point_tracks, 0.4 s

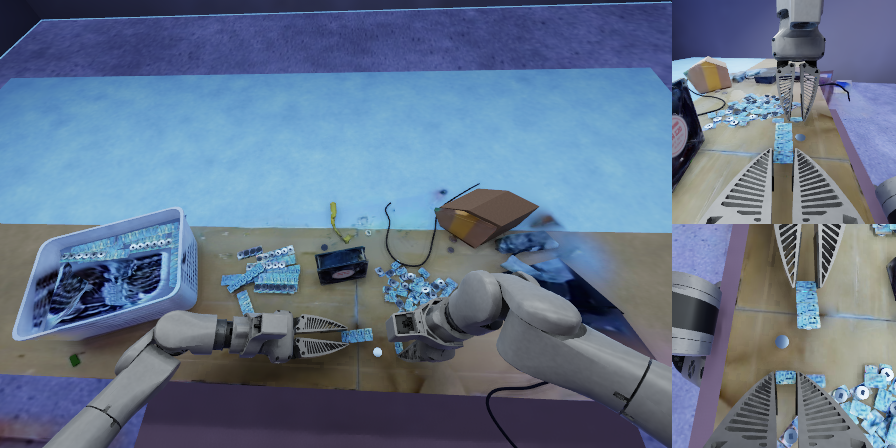R 149 275 689, -21 53 82, -7 -85 53, 25. L 11 255 692, 92 15 36, 7 85 -53, 26. Camera 759, -4 -53 -85
0: (426.1, 334.0, 0.591)
1: (404.1, 357.4, 0.677)
2: (400.4, 336.0, 0.701)
10: (288.7, 335.7, 0.649)
11: (341.4, 347.6, 0.680)
12: (339.9, 326.5, 0.704)

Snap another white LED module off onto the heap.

0: (417.7, 328.7, 0.573)
1: (401.2, 356.8, 0.658)
2: (396.5, 327.7, 0.690)
10: (288.7, 335.7, 0.649)
11: (341.0, 341.5, 0.687)
12: (340.3, 332.3, 0.697)
